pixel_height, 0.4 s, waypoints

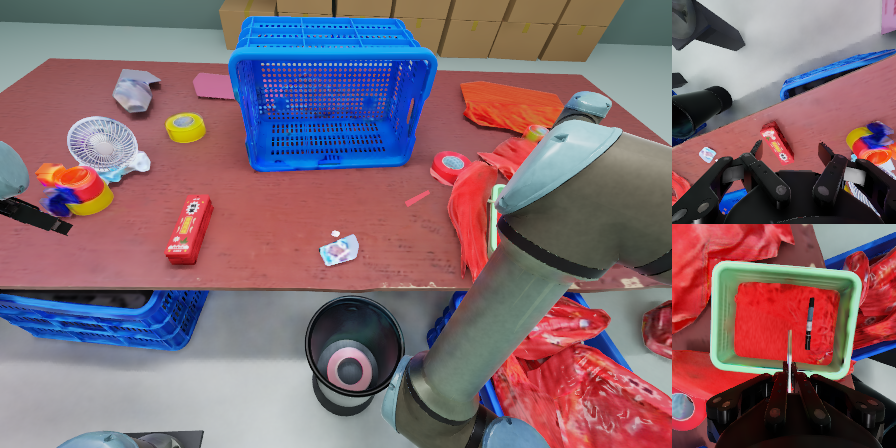R 548 610 613, 0 100 0, -27 0 -96, 6. L -552 491 405, 19 93 30, -91 5 41, 88. Camera 769, 3 76 65, 100 -4 0

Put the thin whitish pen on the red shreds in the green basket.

R536228099500508500494 L054223278500500500499
